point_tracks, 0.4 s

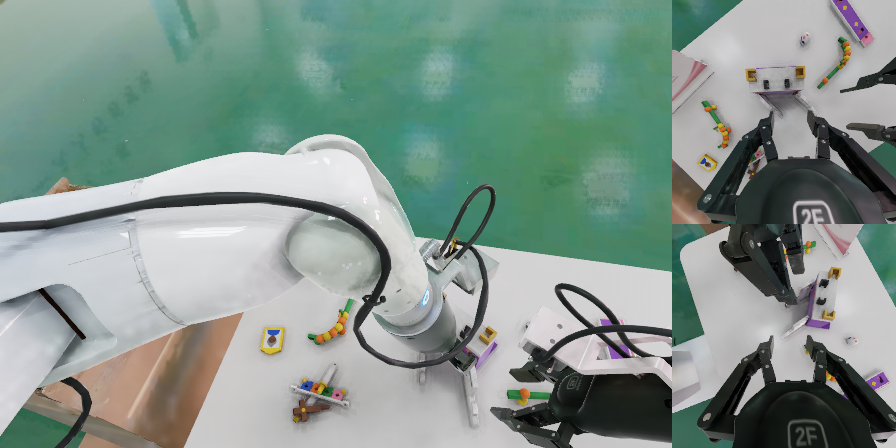R 230 226 534, -33 35 88, 62 -62 48, 57. L 156 179 584, 38 44 81, 64 50 -57, 57. Camera 719, -12 -64 -76
0: (589.5, 396.6, 0.429)
1: (497.3, 419.2, 0.515)
2: (520.9, 371.3, 0.552)
10: (427.3, 328.0, 0.486)
11: (465.2, 366.1, 0.562)
12: (422.9, 330.1, 0.606)

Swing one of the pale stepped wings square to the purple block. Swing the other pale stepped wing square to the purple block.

0: (585.9, 396.7, 0.435)
1: (496.8, 419.5, 0.522)
2: (520.6, 372.5, 0.559)
10: (430.1, 329.4, 0.492)
11: (464.4, 366.3, 0.571)
12: (422.9, 330.8, 0.613)
